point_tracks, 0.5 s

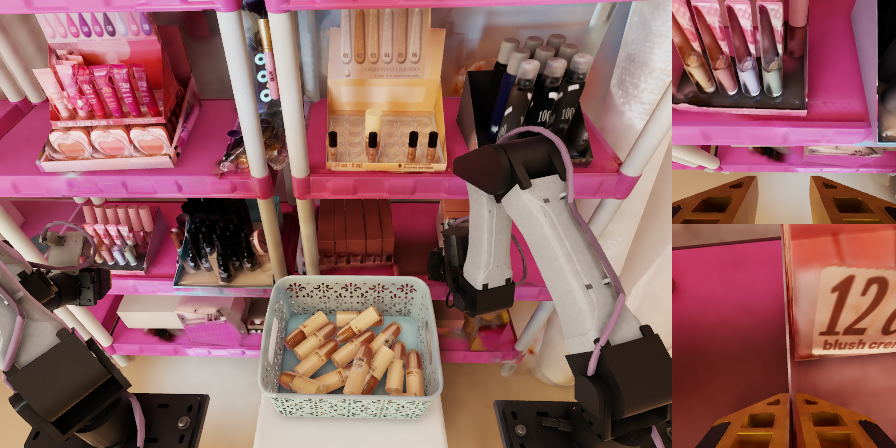R 244 69 907, 6 -23 97, 100 6 -5, 3. L -475 106 804, 4 -9 100, 100 0 -4, 26. Camera 740, -3 -70 -71
0: (457.7, 273.7, 0.791)
1: (440.2, 254.6, 0.908)
2: (450.5, 255.3, 0.907)
10: (51.2, 293.3, 0.685)
11: (107.3, 277.6, 0.803)
12: (84.6, 277.5, 0.805)

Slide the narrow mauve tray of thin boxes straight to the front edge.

0: (458.7, 274.0, 0.790)
1: (433.0, 254.6, 0.909)
2: (459.2, 256.2, 0.906)
10: (51.1, 293.2, 0.685)
11: (107.1, 277.6, 0.803)
12: (84.6, 277.5, 0.805)
